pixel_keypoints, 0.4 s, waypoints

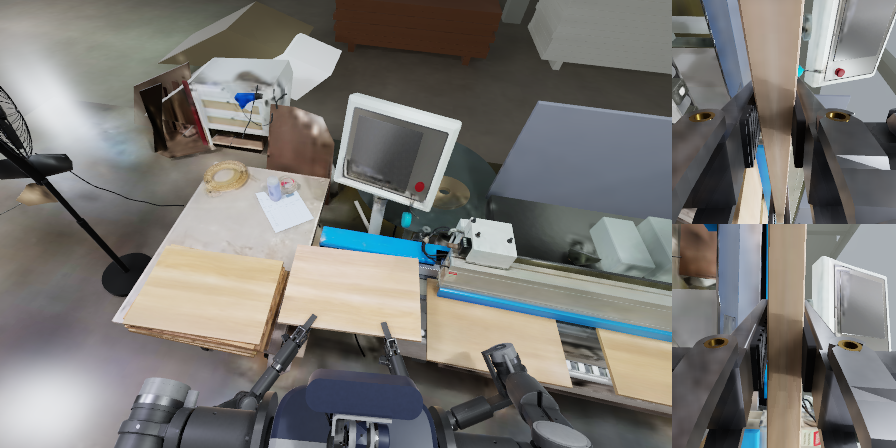R 174 374 1171, -22 -76 61, 2 -63 -77, 16. L -85 350 1185, 56 -63 54, 2 -64 -77, 15. Camera 1288, 2 -63 -78

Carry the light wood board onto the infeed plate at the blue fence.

R559713544550665537550662547 L462684552483645553483648543
